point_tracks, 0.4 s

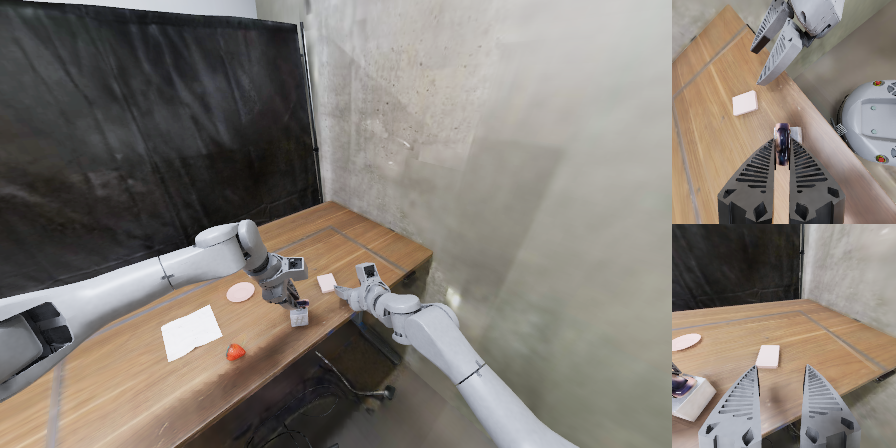R 42 206 830, -31 4 95, 93 -19 31, 82. L -125 241 760, 24 63 74, 12 74 -66, 24. Base. Camera 679, 0 -86 -51
0: (363.2, 293.2, 0.716)
1: (334.4, 289.1, 0.815)
2: (362.2, 281.2, 0.846)
10: (279.7, 284.9, 0.671)
11: (295.7, 309.1, 0.745)
12: (295.5, 295.4, 0.774)
base: (0.000, 0.000, 0.000)

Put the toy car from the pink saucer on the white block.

0: (363.1, 293.2, 0.716)
1: (334.0, 289.2, 0.814)
2: (362.4, 281.0, 0.846)
10: (280.4, 284.8, 0.673)
11: (296.3, 307.6, 0.750)
12: (296.0, 296.1, 0.775)
base: (0.000, 0.000, 0.001)
